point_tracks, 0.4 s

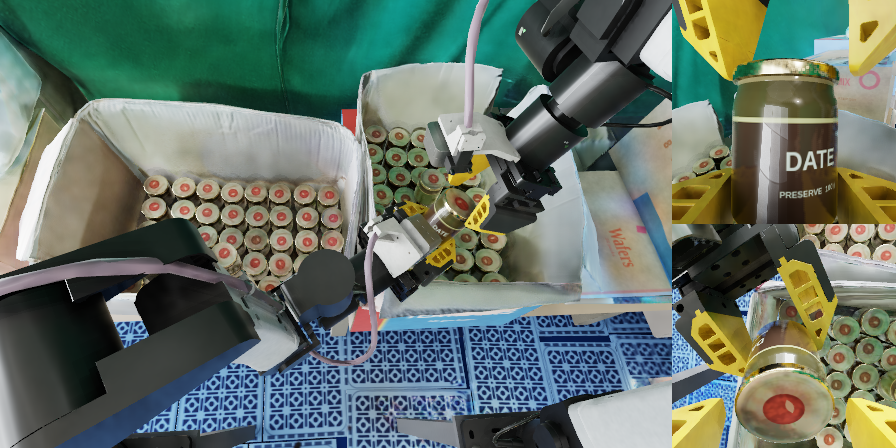R 156 -30 434, -42 54 73, -12 -83 54, 59. L 129 7 482, 83 -51 23, 56 77 -30, 47. Camera 888, 3 -46 -89
0: (553.0, 124.3, 0.347)
1: (478.2, 226.6, 0.413)
2: (457.0, 173.6, 0.456)
10: (359.7, 279.4, 0.454)
11: (450.0, 249.5, 0.472)
12: (417.3, 210.3, 0.492)

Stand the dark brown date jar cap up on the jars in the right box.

0: (546.4, 129.0, 0.356)
1: (474.6, 227.7, 0.421)
2: (455.1, 180.4, 0.463)
10: (359.7, 279.3, 0.454)
11: (438.8, 236.0, 0.478)
12: (427.9, 223.0, 0.485)
